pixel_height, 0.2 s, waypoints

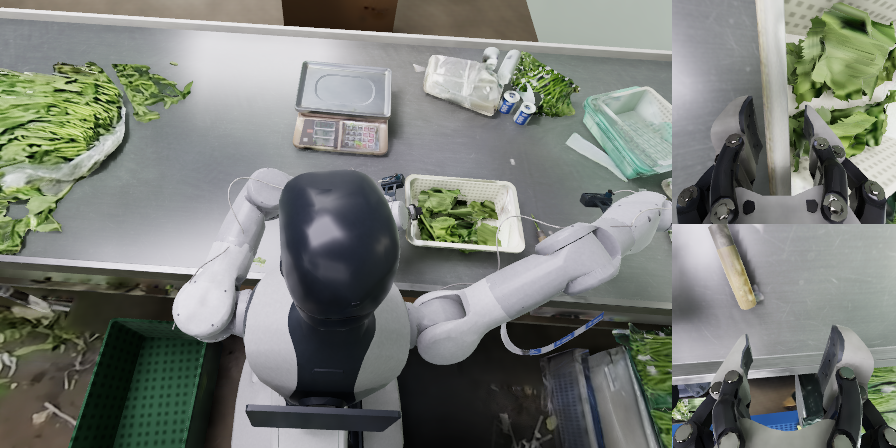R 749 990 460, 12 98 17, 99 -10 -8, 63. L 265 1056 596, 48 73 50, 85 -51 -6, 39. Camera 1117, 2 89 46, 100 -2 0

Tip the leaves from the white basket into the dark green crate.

R588244127500500500501 L412212058500500500499
